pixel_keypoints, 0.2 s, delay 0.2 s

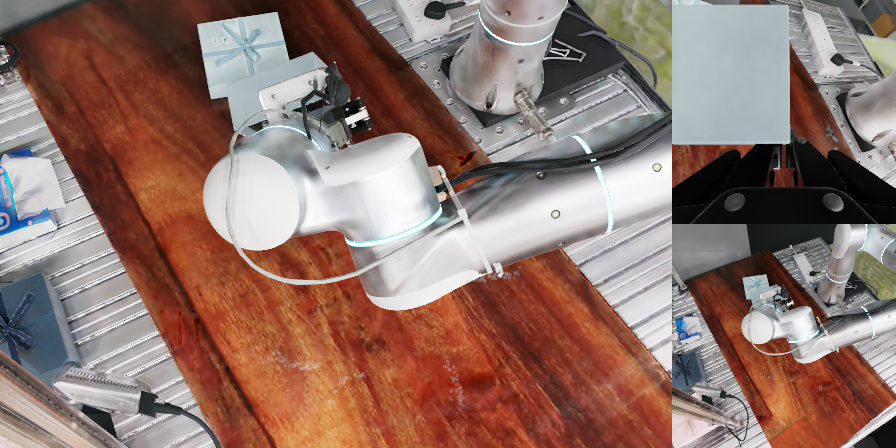R 4 -166 1035, 20 -35 91, 91 -27 -31, 3. Camera 998, 2 -45 -89

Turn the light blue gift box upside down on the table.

R489393551492335531504333534
